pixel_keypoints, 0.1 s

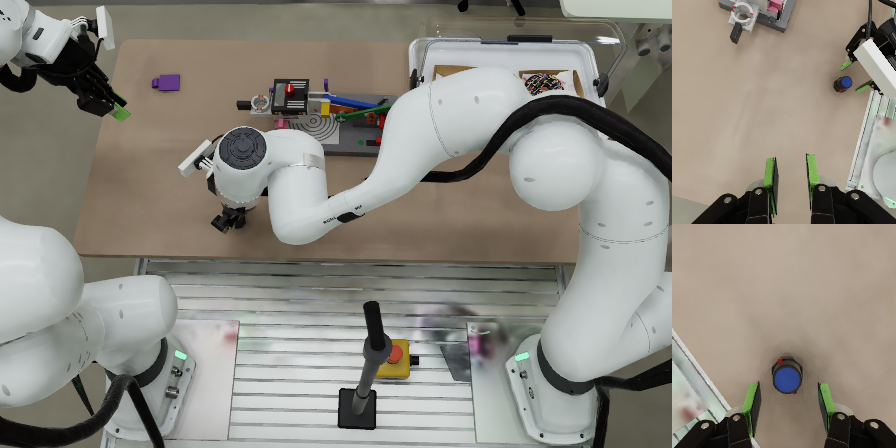R -204 -21 1111, -19 26 95, 58 -75 32, 56. L -400 -214 979, 43 40 81, 34 76 -55, 30. Camera 1051, 0 -42 -91

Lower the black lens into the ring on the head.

R405463512390509510415467512 L230265500
